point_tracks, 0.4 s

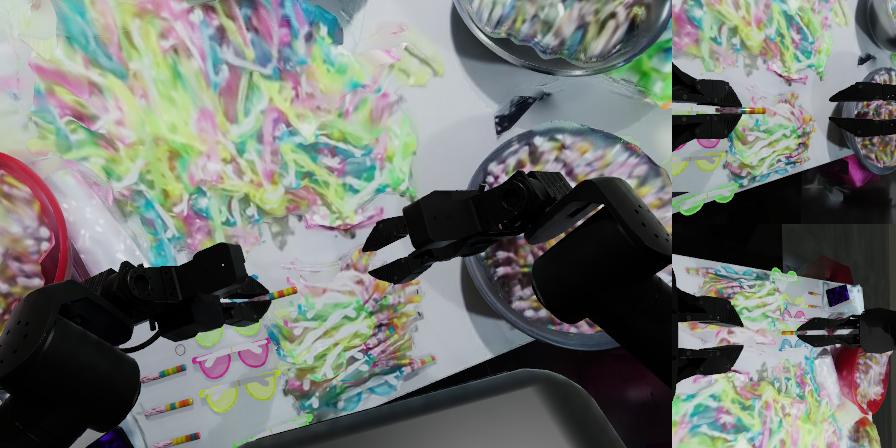R 58 47 801, -59 33 74, -25 -94 23, 27. L -110 106 824, 45 9 89, 27 93 -23, 9. Camera 959, 0 -23 -97
0: (441.0, 230.0, 0.713)
1: (382.8, 275.2, 0.796)
2: (373.5, 242.1, 0.807)
10: (201.7, 302.0, 0.717)
11: (260.1, 309.6, 0.821)
12: (255.1, 289.5, 0.827)

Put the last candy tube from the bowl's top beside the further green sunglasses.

0: (449.5, 227.9, 0.708)
1: (390.2, 273.8, 0.792)
2: (380.6, 240.4, 0.802)
10: (157.0, 321.1, 0.723)
11: (219.3, 322.1, 0.828)
12: (215.1, 306.9, 0.833)
